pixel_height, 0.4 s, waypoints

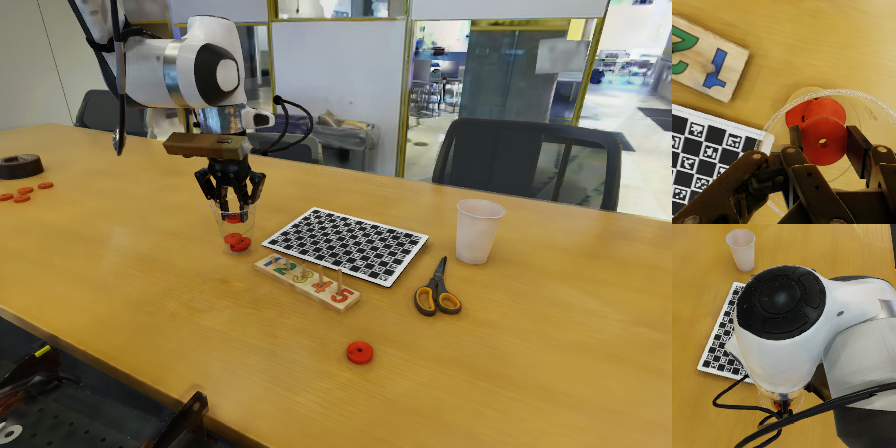R -202 326 706, 0 100 -1, -97 0 23, 37. Camera 407, 0 44 90, 100 0 0

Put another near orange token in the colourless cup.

R235215082500500500515
